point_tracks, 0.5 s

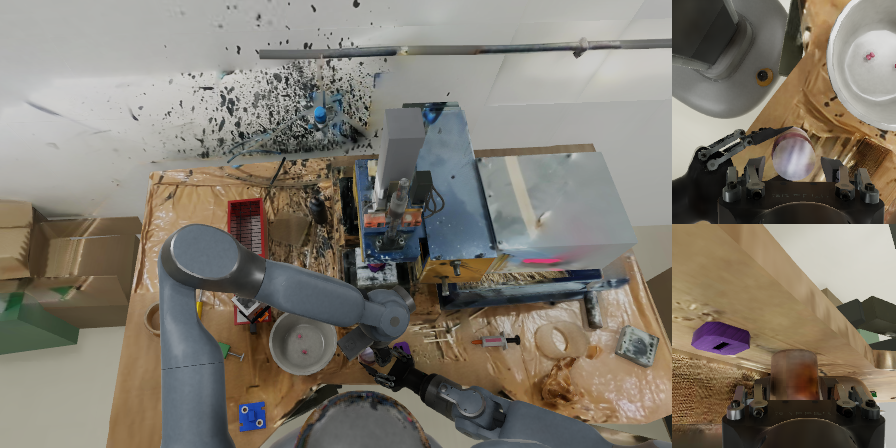R 82 331 1136, -73 -23 65, -57 72 -39, 52. L 84 308 1094, -1 47 88, -58 -72 38, 62. Camera 1187, 1 -47 -88
0: (407.9, 376.2, 1.058)
1: (376.2, 343.2, 1.150)
2: (360.6, 366.9, 1.122)
10: (374.5, 338.6, 0.988)
11: (360.3, 337.1, 1.109)
12: (380.9, 364.8, 1.078)

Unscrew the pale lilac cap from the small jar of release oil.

0: (407.9, 376.2, 1.058)
1: (371.7, 349.9, 1.142)
2: (365.2, 359.9, 1.130)
10: (374.3, 338.3, 0.988)
11: (367.7, 347.0, 1.098)
12: (372.8, 354.0, 1.090)
